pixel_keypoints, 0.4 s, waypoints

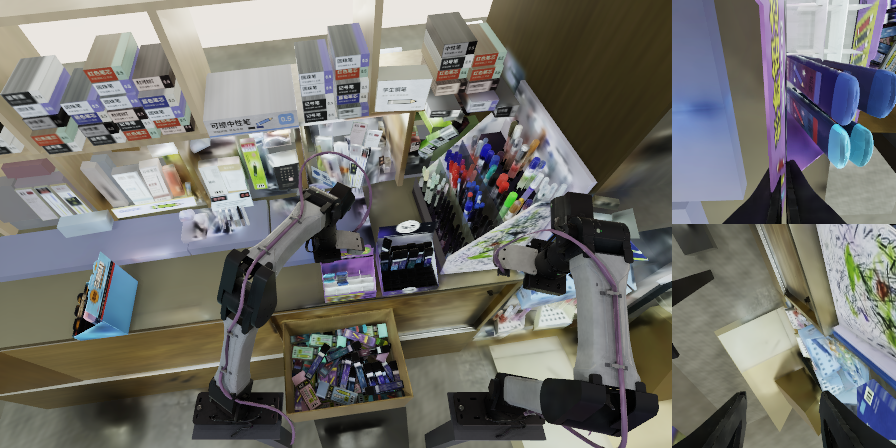R 417 114 795, 6 38 92, 24 -90 35, 40. L -24 92 997, 3 55 83, 12 82 -55, 2. Camera 1016, -3 -56 -83

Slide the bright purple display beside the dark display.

R719555500692597501693561499 L492517508494556509493549505
